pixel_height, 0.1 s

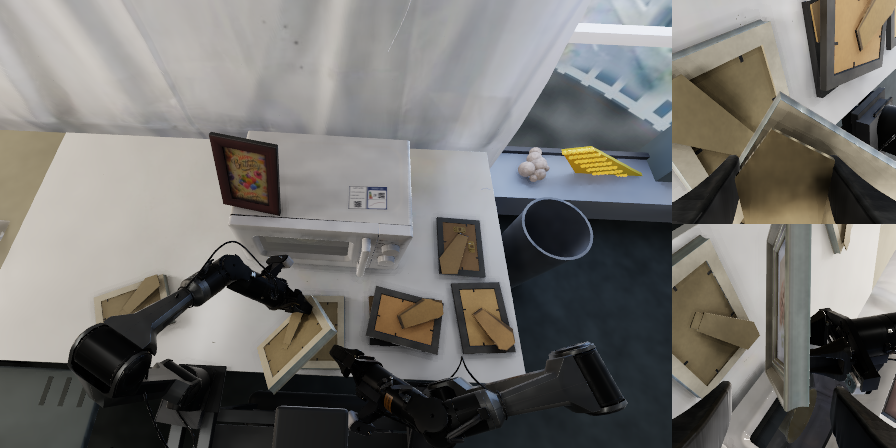R 30 780 64, -65 57 51, -50 -82 27, 57. L -72 862 189, 67 72 -19, 68 -69 -24, 48. Camera 992, 2 90 43, 100 -2 0

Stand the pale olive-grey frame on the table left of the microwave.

R343359211500500500501 L300307132499500499456
